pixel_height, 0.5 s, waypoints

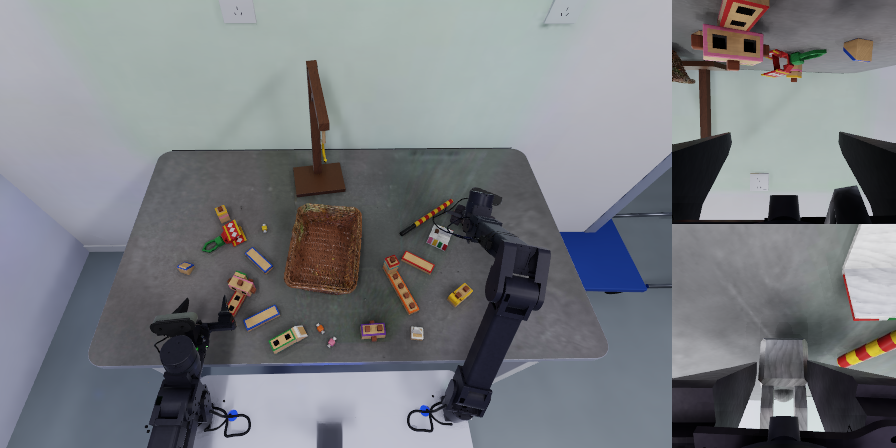R 433 914 634, 31 72 62, -90 0 45, 41. L -318 833 325, -5 22 97, -100 3 -6, 88. Camera 955, 1 83 56, 100 -1 0

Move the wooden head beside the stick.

R469220029500500500459 L206301122
